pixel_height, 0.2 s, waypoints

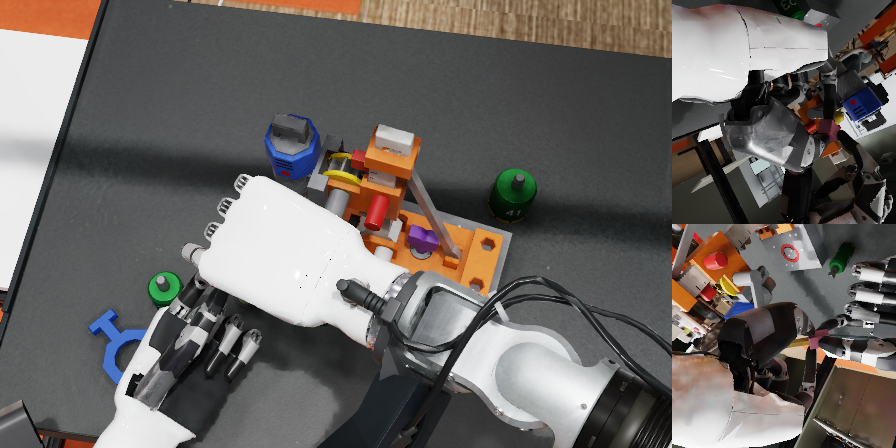R -81 594 225, -38 86 34, -83 -48 29, 12, tips 10 89 181, 0 117 180, -11 82 116, -28 85 117, -46 87 119. L -84 599 220, 56 -65 52, 2 -62 -79, 13, tips 6 -87 182, -4 -118 178, -16 -84 118, -33 -83 117, -51 -87 118. Camera 765, 0 91 41, 100 0 0

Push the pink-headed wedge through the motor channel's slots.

R229269172499500500506t500500500 L226277167500500500487m500500500
